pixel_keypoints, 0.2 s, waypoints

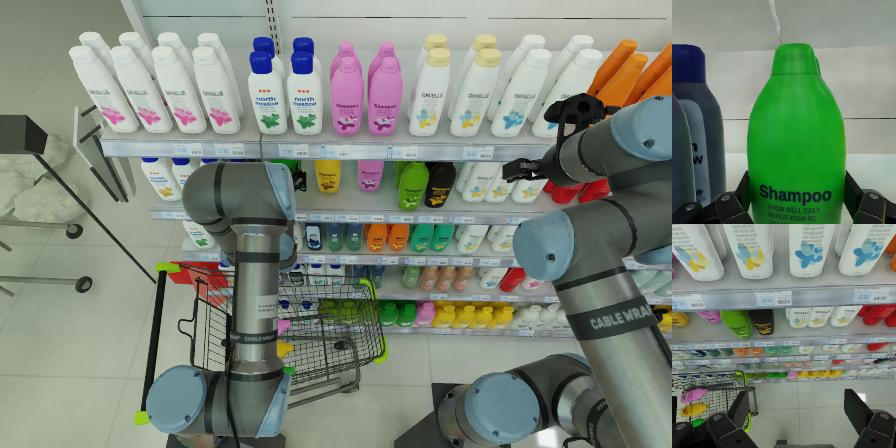R 381 -88 751, 3 7 100, 100 4 -4, 88. L -162 -188 1218, -2 -83 55, 100 -3 1, 77. Camera 1001, -1 -55 -83

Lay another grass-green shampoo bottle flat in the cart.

L446463480457417481439417481
